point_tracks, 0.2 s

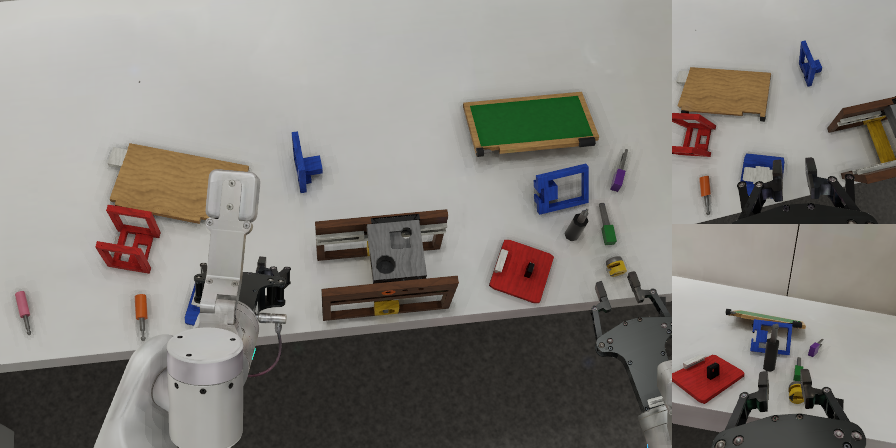R 318 76 1063, -24 -89 38, 95 -29 -9, 30. L -92 47 982, 3 -34 94, 100 4 -2, 22. Camera 1060, 0 -39 -92
0: (658.7, 394.6, 1.017)
1: (597.5, 298.1, 1.065)
2: (641.5, 285.3, 1.060)
10: (230.9, 318.6, 0.869)
11: (267.1, 269.8, 0.981)
12: (226.8, 267.9, 0.982)

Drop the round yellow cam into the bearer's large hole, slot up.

0: (661.2, 396.2, 1.031)
1: (603.0, 299.7, 1.078)
2: (645.6, 288.4, 1.075)
10: (230.8, 318.6, 0.869)
11: (267.3, 269.8, 0.981)
12: (226.6, 267.9, 0.982)
